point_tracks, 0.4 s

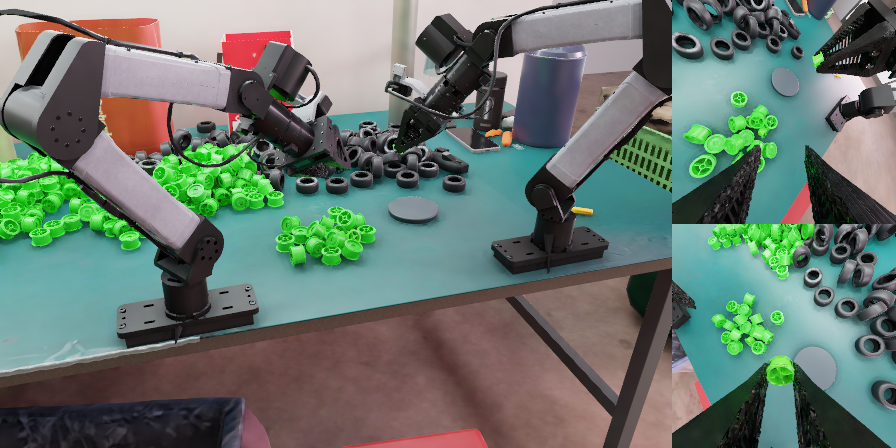R 123 -145 1064, -58 64 50, 41 -30 86, 27. L -4 -95 975, 59 38 71, 81 -23 -55, 48. Camera 547, 0 -88 -48
0: (447.8, 94.8, 1.004)
1: (399.2, 146.8, 1.044)
2: (407.3, 142.2, 1.084)
10: (287.1, 132.1, 0.889)
11: (350.6, 161.5, 0.956)
12: (317.7, 172.9, 0.993)

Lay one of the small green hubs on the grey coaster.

0: (418.6, 110.1, 1.093)
1: (408.2, 171.3, 1.142)
2: (417.5, 165.4, 1.167)
10: (317.6, 139.7, 0.941)
11: (349.8, 195.5, 1.012)
12: (324.2, 180.8, 1.051)
